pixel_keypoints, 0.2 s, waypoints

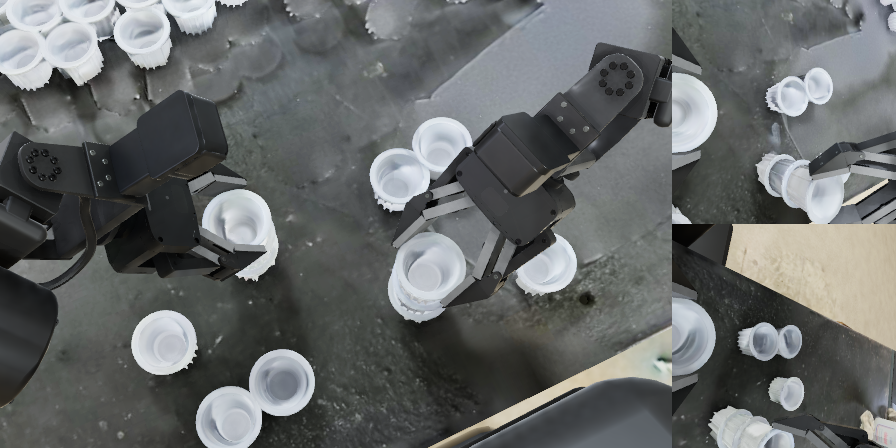R 79 35 641, -62 64 46, -60 -76 24, 56. L -84 -3 662, 62 6 78, 29 91 -30, 57. Camera 753, 0 -31 -95

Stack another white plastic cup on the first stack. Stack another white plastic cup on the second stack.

R700419506634633500558495510 L288481500419576495389418505
